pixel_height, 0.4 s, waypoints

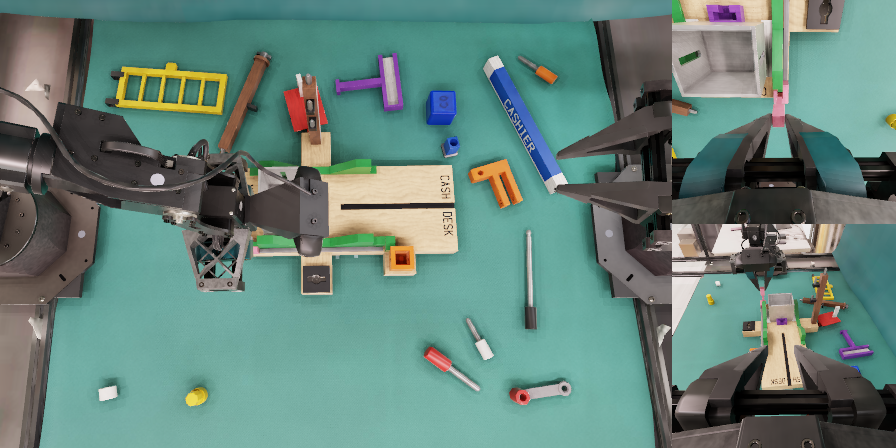R 227 425 146, -93 37 8, 8 0 100, 24. L -128 569 111, 1 100 0, 2 0 -100, 12. Camera 673, 0 98 22, 100 0 0

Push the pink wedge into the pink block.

R570171249500500500501 L239238094501501501488
